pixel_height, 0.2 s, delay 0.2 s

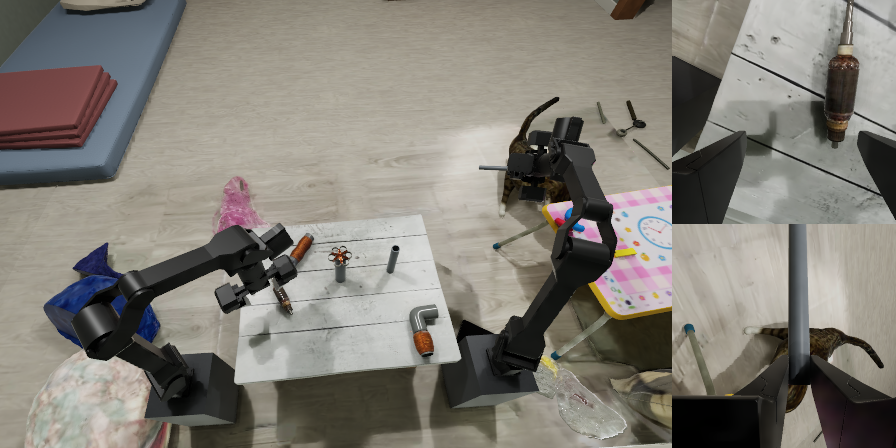R 539 730 684, 8 79 61, 14 -62 77, 10. L -195 800 331, -1 100 0, 86 1 52, 69. Camera 902, -1 83 56, 100 1 0

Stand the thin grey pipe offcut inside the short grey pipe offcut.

R469167221507426455493 L263295103500500500501
